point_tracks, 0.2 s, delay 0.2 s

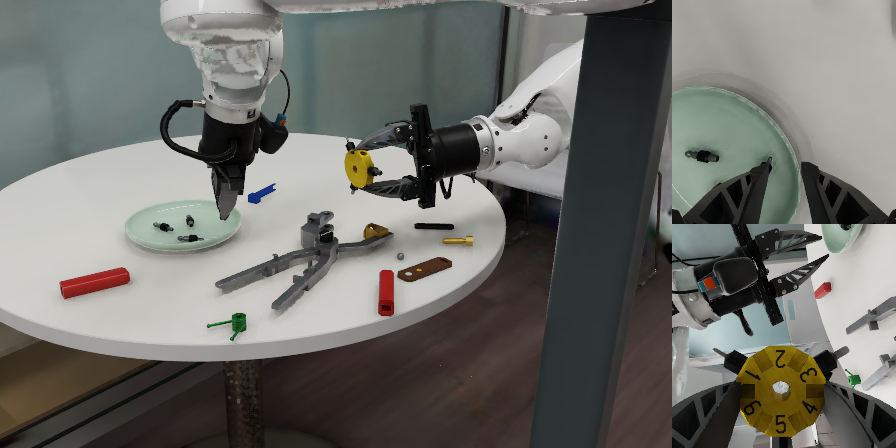R 36 -77 987, -94 21 -28, 11 94 31, 52. L -169 -27 1054, -18 79 58, 30 61 -74, 22. Camera 465, 0 -92 -39
0: (440.8, 152.0, 1.021)
1: (359.5, 141.8, 0.976)
2: (364.8, 192.7, 0.999)
10: (227.5, 134.1, 0.985)
11: (222.8, 213.8, 1.039)
12: (217.6, 197.0, 1.070)

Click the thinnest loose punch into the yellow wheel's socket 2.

0: (440.7, 152.1, 1.022)
1: (361.0, 156.5, 0.983)
2: (363.3, 178.7, 0.993)
10: (213.7, 132.4, 1.030)
11: (194.3, 211.9, 1.060)
12: (201.8, 201.7, 1.098)
